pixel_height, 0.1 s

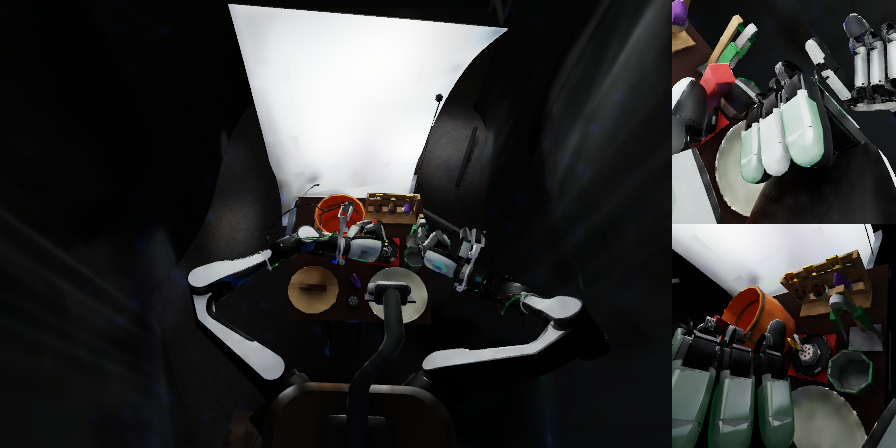R 289 1006 568, 18 63 76, 98 -15 -11, 94, tips 40 132 71, 42 10 78, 22 76 6, 35 73 -11, 48 73 -25. L 96 1044 606, 29 67 68, 90 4 -43, 14, tips 32 -90 71, 31 -49 73, 20 -73 13, 36 -71 1, 49 -73 -16. Camera 1256, -2 86 51, 100 2 0

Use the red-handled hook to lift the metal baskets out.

R443231250t500500500 L372230203501480502486t500500500
